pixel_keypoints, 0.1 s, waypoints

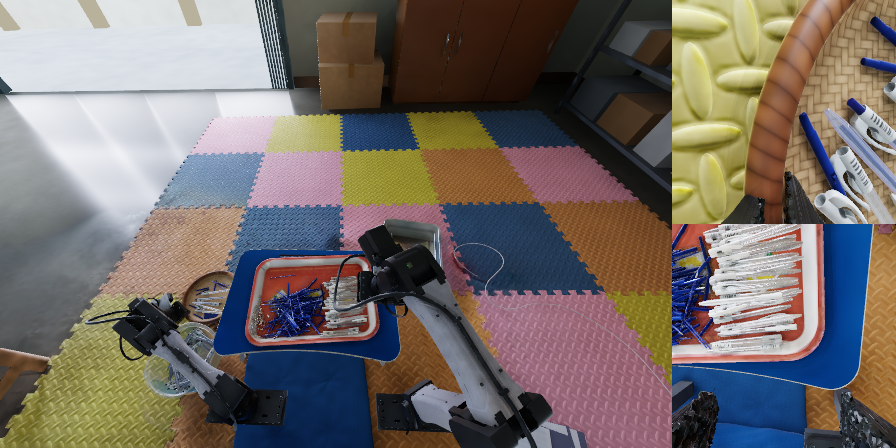R 96 175 639, -9 42 91, 99 9 6, 61. L -646 383 1104, 11 18 98, 70 -72 5, 9. Camera 862, -2 -64 -77

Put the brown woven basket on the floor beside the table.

R551588502524601503553604501 L337641527358631524357634525
